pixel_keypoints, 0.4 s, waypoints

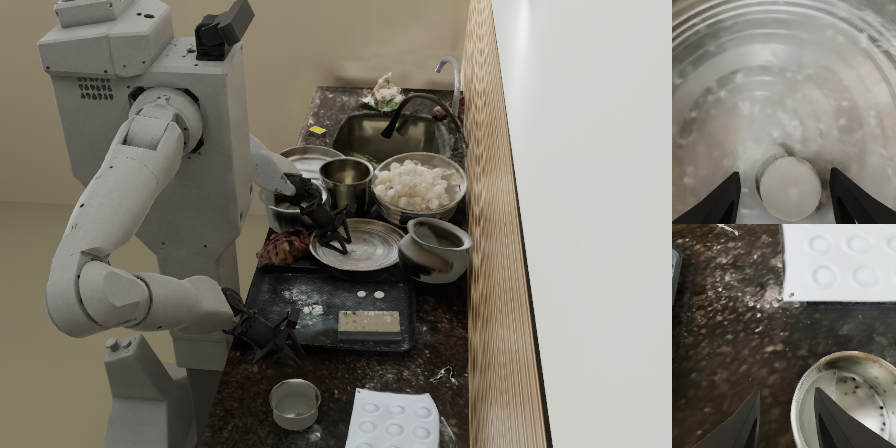R -80 302 1680, 76 59 27, -14 56 -82, 34. L 27 61 2166, 62 72 31, -25 55 -80, 54. Camera 1299, 0 -83 -56

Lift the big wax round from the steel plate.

R421660500466690502462718498 L483486500507538506512526493
